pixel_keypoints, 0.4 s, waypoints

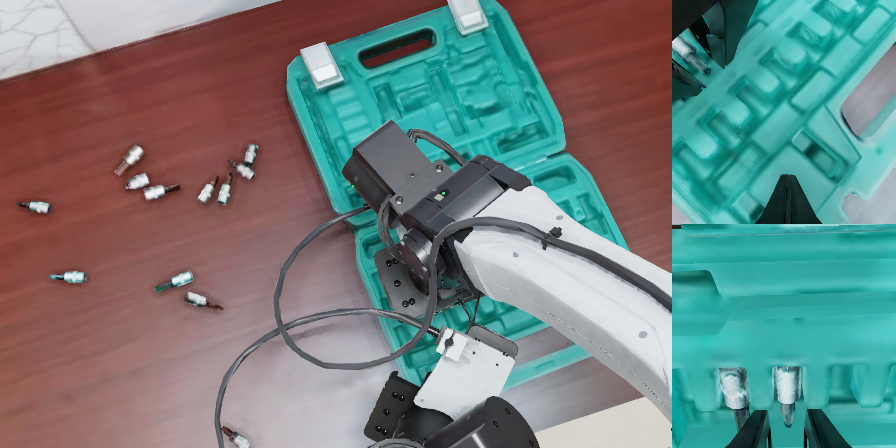R 92 61 753, 2 27 96, 94 -34 7, 19. L 104 143 715, 29 -34 89, 90 42 -13, 0. Camera 769, -1 -27 -96

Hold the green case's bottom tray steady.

R608552500580601500610585499 L583856513615751513596736513
